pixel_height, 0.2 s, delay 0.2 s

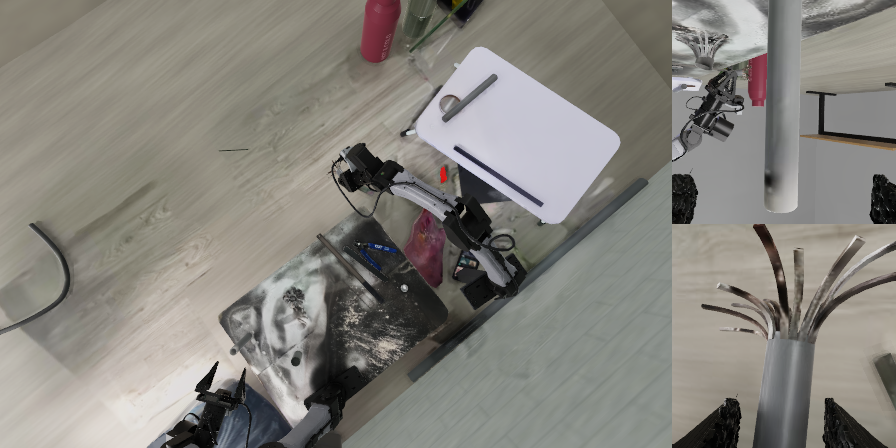R 30 1087 236, -51 86 10, 73 37 57, 41. L -295 923 -336, 22 45 87, -97 1 24, 78. Camera 1330, 0 100 7, 100 0 0

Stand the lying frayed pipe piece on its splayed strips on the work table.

R344207362466514492497 L230370407500500500501
